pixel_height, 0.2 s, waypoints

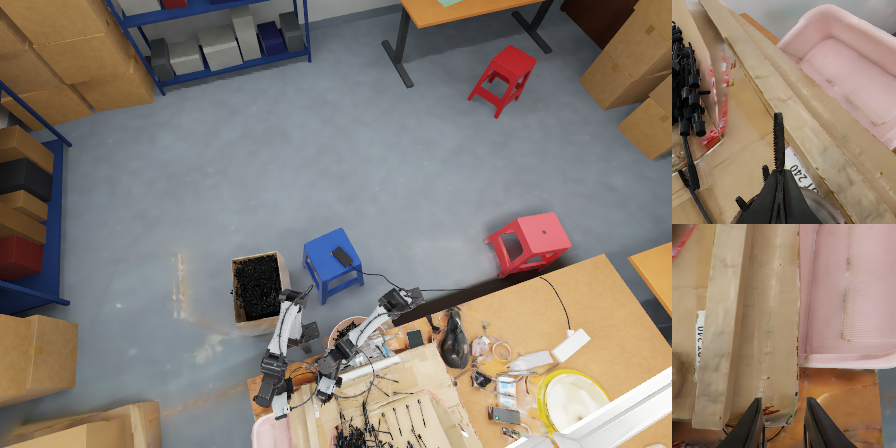R -194 1442 -76, 18 83 -53, -95 0 -31, 23. L -48 1469 -64, -27 45 -85, -96 -2 29, 2. Camera 1726, 0 90 43, 100 0 0

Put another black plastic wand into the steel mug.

R285402285499500500501 L324398238503500496498
